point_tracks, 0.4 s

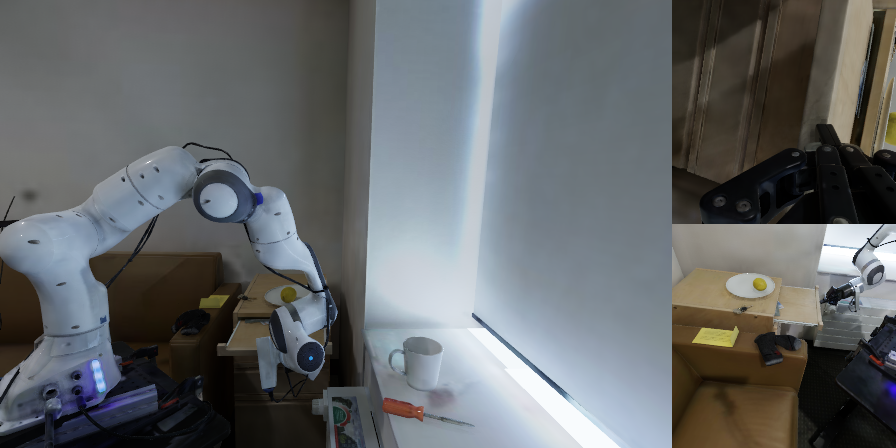R -178 419 1101, -35 29 89, -15 -96 25, 1. Camera 732, 2 -99 -13
0: (290.7, 352.0, 0.995)
1: (282.6, 353.4, 1.099)
2: (282.0, 346.9, 1.104)

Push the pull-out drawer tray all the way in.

0: (292.1, 346.6, 1.105)
1: (287.0, 339.3, 1.219)
2: (286.8, 333.8, 1.220)
